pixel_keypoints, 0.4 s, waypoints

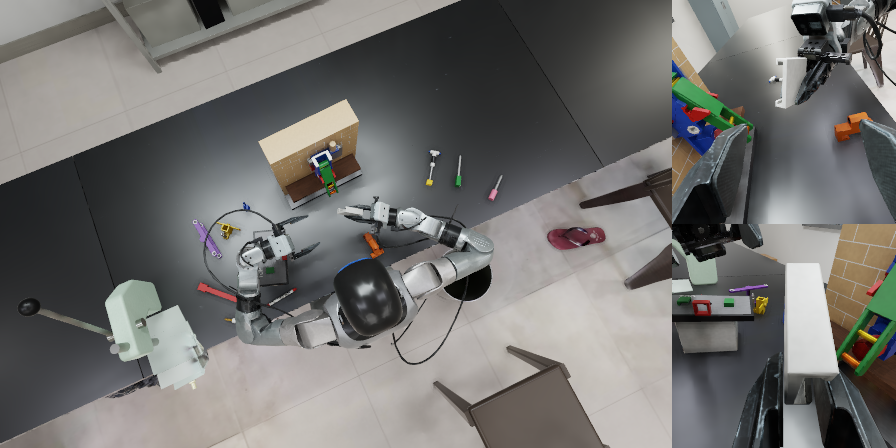R 34 -31 1071, -99 -11 12, 12 -99 11, 15. L -67 18 1015, 90 -39 21, 39 92 7, 68. Camera 1189, -1 -22 -98

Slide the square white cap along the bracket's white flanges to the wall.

R546502485502515475501505472 L437537511484532493481509500
